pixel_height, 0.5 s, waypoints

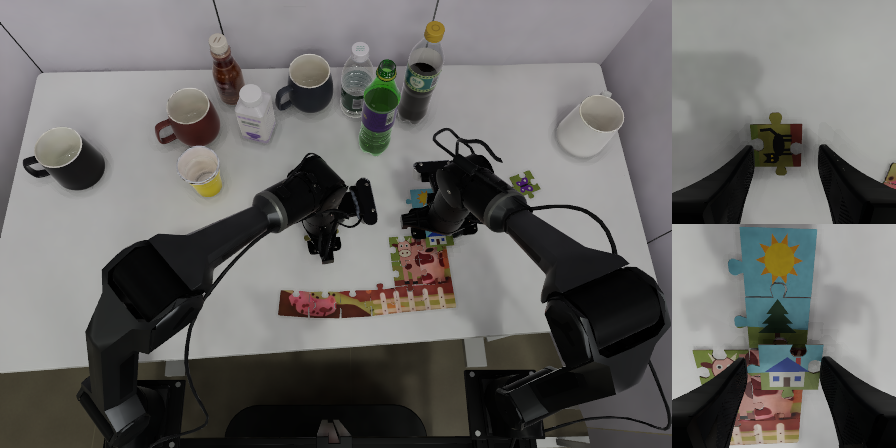R 196 816 293, 3 100 0, 100 -3 9, 59. L -11 824 290, 1 100 2, 19 2 -98, 53. Camera 848, 2 94 35, 100 -2 0

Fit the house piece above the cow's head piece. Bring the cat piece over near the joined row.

R436232032500500500489 L306264042514475475468
